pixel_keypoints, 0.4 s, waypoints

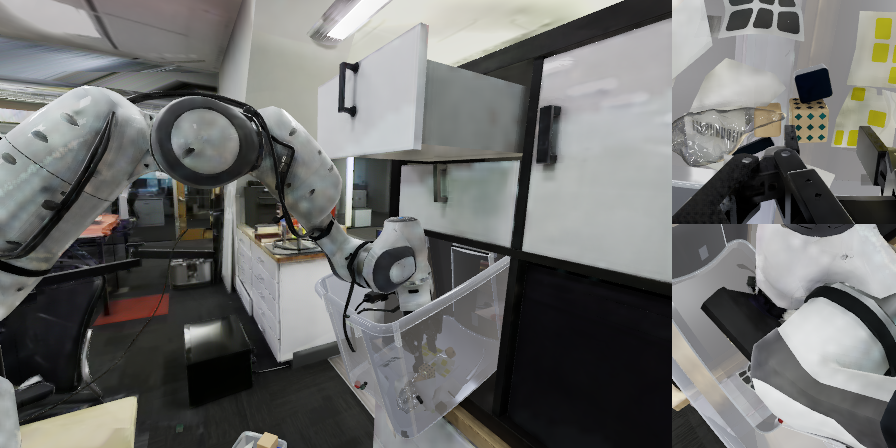R 218 314 712, 22 95 24, 81 -32 50, 44. Camera 521, 2 -99 -15

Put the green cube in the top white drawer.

R587647518582722509597706506
